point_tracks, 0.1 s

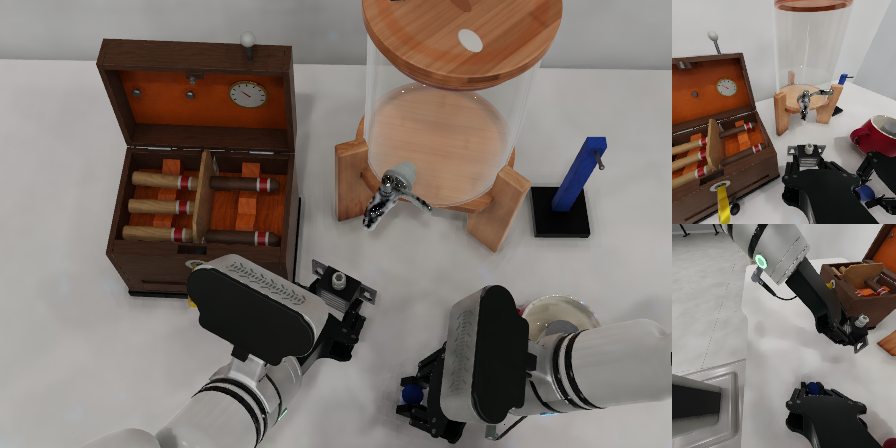R 75 168 738, -52 28 81, 20 -88 43, 20. L -3 75 729, 36 -30 88, 88 43 -21, 36. Camera 768, 0 -44 -90
0: (498.8, 383.3, 0.641)
1: (409.9, 417.4, 0.729)
2: (416.3, 376.8, 0.747)
10: (279.5, 359.2, 0.623)
11: (358.3, 315.0, 0.723)
12: (307.4, 288.7, 0.735)

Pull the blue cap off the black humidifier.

0: (495.6, 385.5, 0.650)
1: (409.3, 411.3, 0.742)
2: (413.0, 387.0, 0.752)
10: (300.5, 343.8, 0.642)
11: (361.2, 295.3, 0.745)
12: (328.8, 280.7, 0.752)
